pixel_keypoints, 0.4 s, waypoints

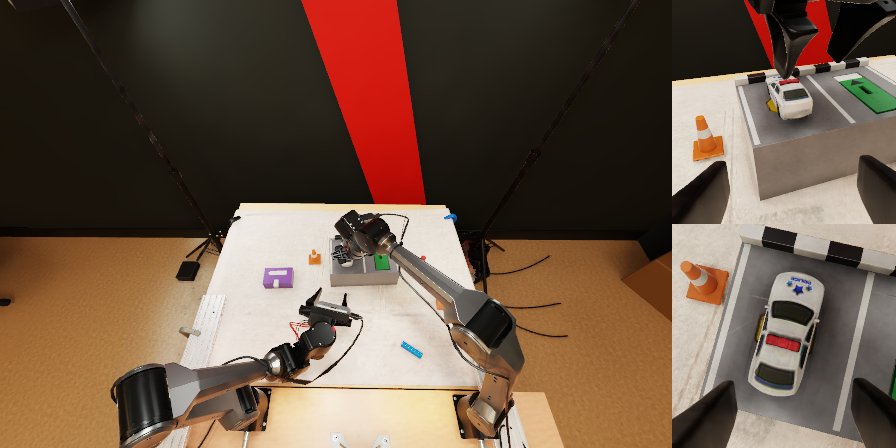R 51 94 842, -10 27 96, 96 -24 16, 62. L -11 206 770, 25 -57 78, 97 17 -19, 68. Camera 876, -3 -63 -77

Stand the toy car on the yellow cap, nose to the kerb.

R528539496506556492532542499 L484661500512612499481601501
